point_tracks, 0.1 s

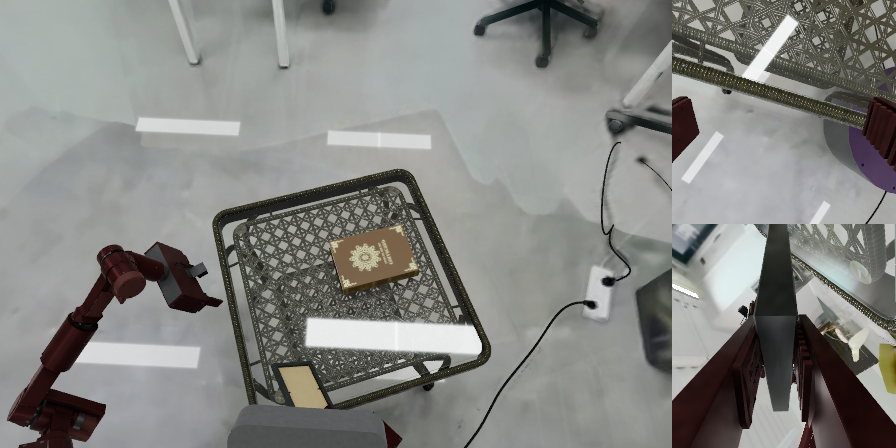R -20 435 1083, -74 -58 34, -44 80 41, 14. L -316 158 1173, 40 31 86, 54 68 -50, 90. Camera 1248, 2 -47 -88
0: (367.3, 453.9, 1.041)
1: (330.6, 409.8, 1.076)
2: (324.2, 419.2, 1.090)
10: (174.8, 277.2, 1.070)
11: (217.6, 304.7, 1.146)
12: (199.6, 271.5, 1.200)

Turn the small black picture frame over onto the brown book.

0: (367.6, 450.8, 1.034)
1: (329.4, 408.4, 1.072)
2: (325.0, 414.6, 1.077)
